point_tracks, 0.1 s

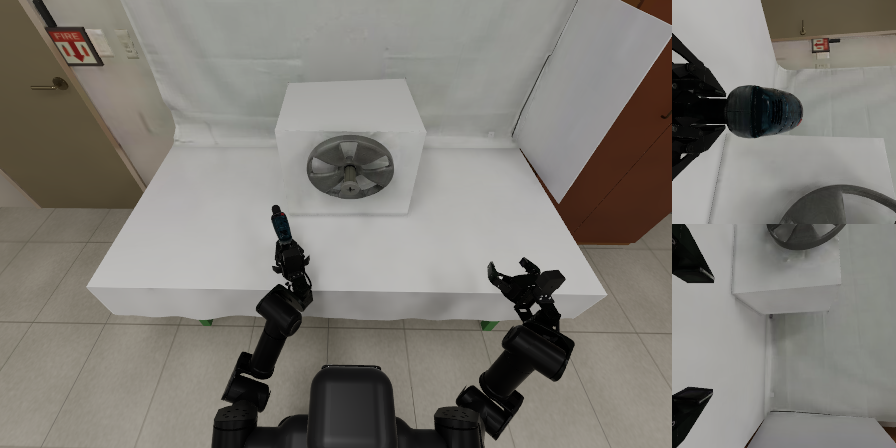R 517 104 968, -14 -73 67, 99 -7 12, 102. L -180 66 1107, -37 -69 62, 93 -28 23, 33. Camera 992, -1 -65 -76
0: (523.6, 291.4, 0.888)
1: (484.4, 259.3, 0.961)
2: (520.9, 256.0, 0.976)
10: (294.9, 269.1, 1.032)
11: (292.4, 240.4, 1.113)
12: (278.0, 244.9, 1.101)

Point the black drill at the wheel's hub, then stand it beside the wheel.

10: (302.5, 270.9, 1.014)
11: (297.0, 242.4, 1.091)
12: (291.4, 243.8, 1.087)
